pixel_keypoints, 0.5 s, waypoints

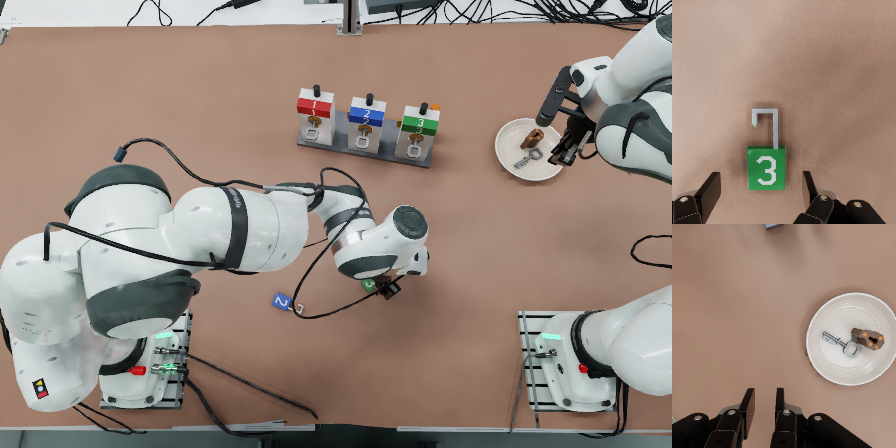R 476 -147 863, 3 31 95, 50 -82 26, 22. L 86 147 1029, -12 42 90, 62 74 -27, 72. Camera 1043, -2 -32 -95

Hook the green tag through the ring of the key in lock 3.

R750353500714412499722385501 L545564508546605509525568506
